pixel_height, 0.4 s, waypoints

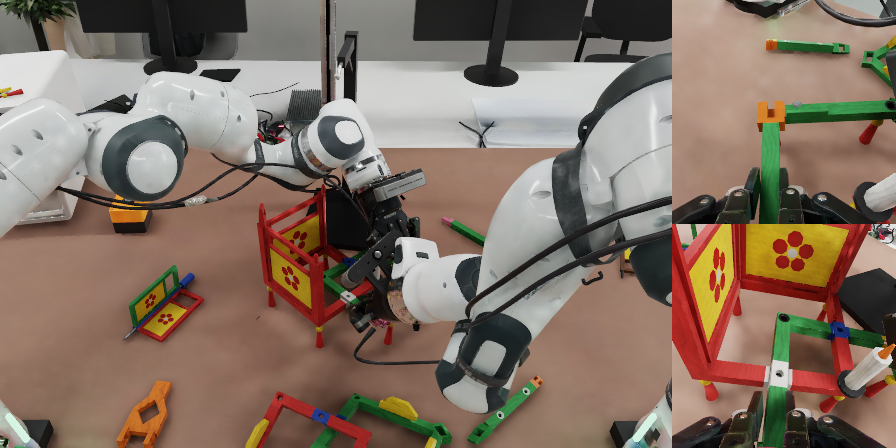R 50 734 760, -41 69 60, 68 -21 70, 18. L 148 742 877, 43 69 -59, -76 -8 -64, 16. Camera 817, 0 59 81, 100 -1 0

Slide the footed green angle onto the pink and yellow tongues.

R357310083499497502482 L408256080510491492484
